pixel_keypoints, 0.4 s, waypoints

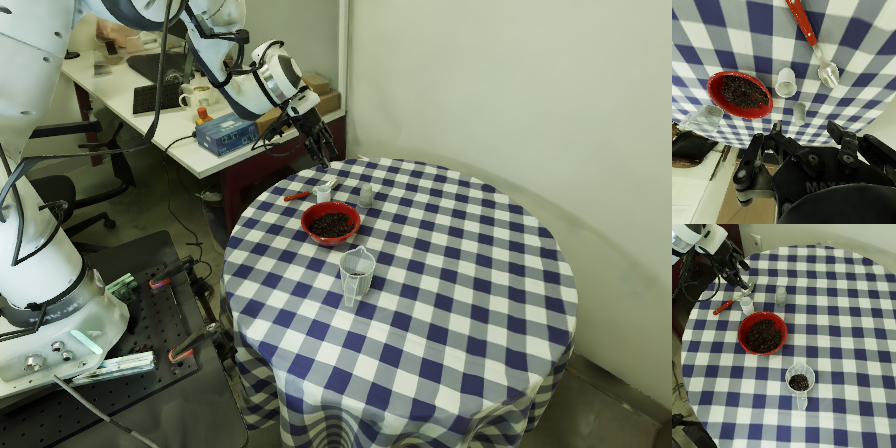R -13 -181 1017, 48 75 45, 24 -61 76, 80. Camera 672, 0 -76 -65

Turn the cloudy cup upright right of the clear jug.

R496363538508428527523408511
